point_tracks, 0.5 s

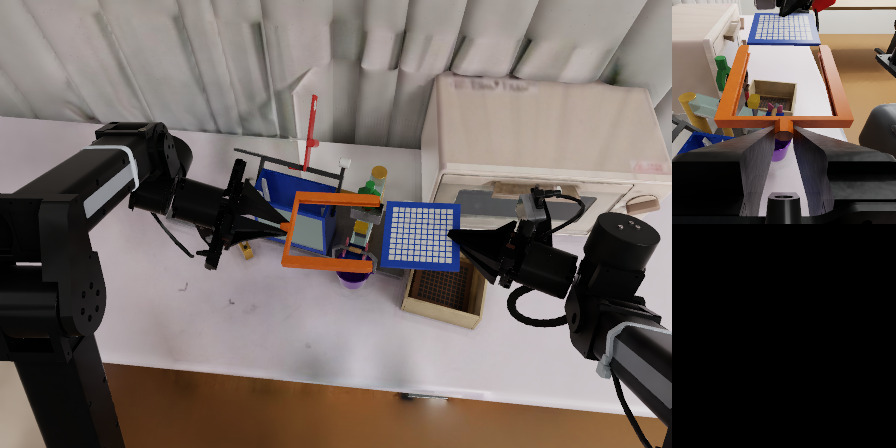R 158 18 653, -87 -34 34, -14 -50 -86, 4. L -78 3 697, 93 28 23, -14 86 -49, 15. Camera 822, 0 -48 -87
0: (550.1, 272.0, 0.612)
1: (455.9, 242.0, 0.663)
2: (457.0, 233.3, 0.643)
10: (194.3, 201.5, 0.669)
11: (277.5, 237.2, 0.688)
12: (282.3, 215.7, 0.705)

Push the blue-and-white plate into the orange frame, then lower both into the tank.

0: (538.0, 273.3, 0.618)
1: (445.5, 242.5, 0.667)
2: (446.4, 235.3, 0.649)
10: (194.3, 201.4, 0.669)
11: (278.5, 232.5, 0.692)
12: (281.3, 220.2, 0.702)
